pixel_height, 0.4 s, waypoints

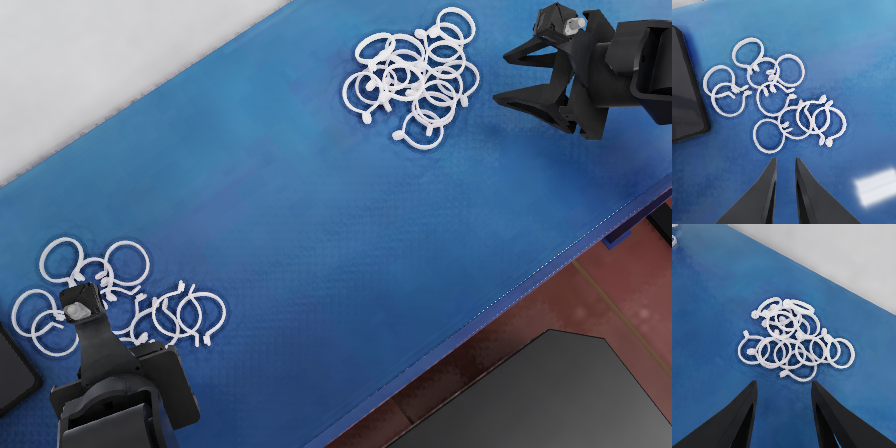R 169 794 359, -75 62 24, 28 -4 96, 41. L -178 787 86, -16 87 47, 94 -1 34, 14. Base. Camera 885, 0 97 26, 100 0 0

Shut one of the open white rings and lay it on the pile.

R515099092497486499499 L124368101500499501501 B500500500
